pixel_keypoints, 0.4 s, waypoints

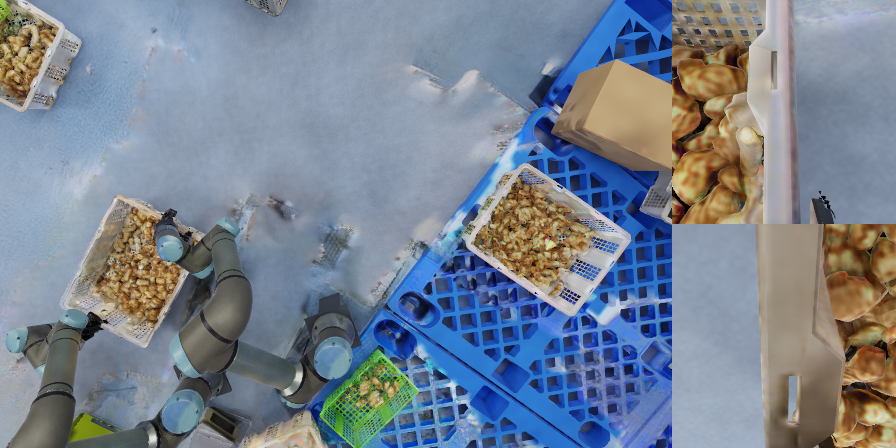R -640 -19 1570, -42 -32 85, -51 86 7, 16. L -882 382 1610, 37 6 93, -51 85 14, 15. Camera 1749, 1 13 -99

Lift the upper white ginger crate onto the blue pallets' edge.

R369515478369489478365494477 L248617472273619474277614476
